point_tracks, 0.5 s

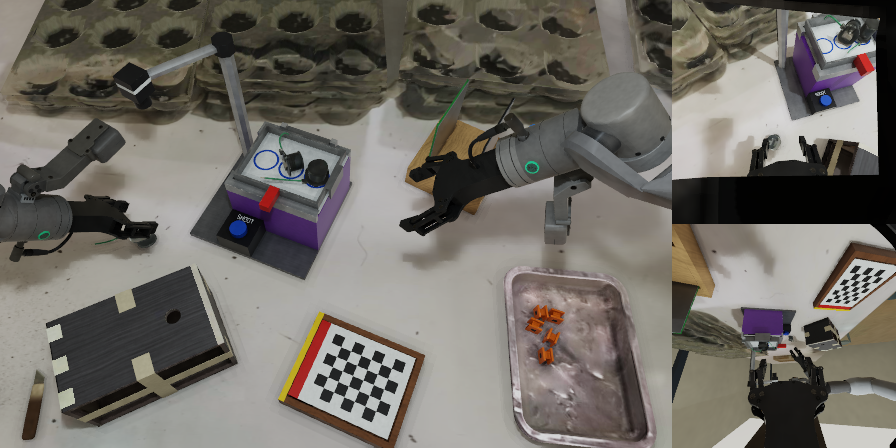R 101 -32 636, -65 23 72, -24 84 -49, 71. L -307 -11 754, 34 -1 94, 82 49 -29, 57. Camera 752, 0 -51 -86
0: (496.8, 170.1, 0.550)
1: (419.8, 171.2, 0.658)
2: (408.6, 229.0, 0.614)
10: (69.0, 216.3, 0.641)
11: (153.2, 229.3, 0.743)
12: (118.0, 204.7, 0.765)

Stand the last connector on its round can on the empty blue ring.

0: (496.8, 169.9, 0.550)
1: (419.8, 170.9, 0.659)
2: (408.6, 229.3, 0.614)
10: (55.5, 229.3, 0.653)
11: (137.1, 241.5, 0.759)
12: (98.9, 220.4, 0.778)
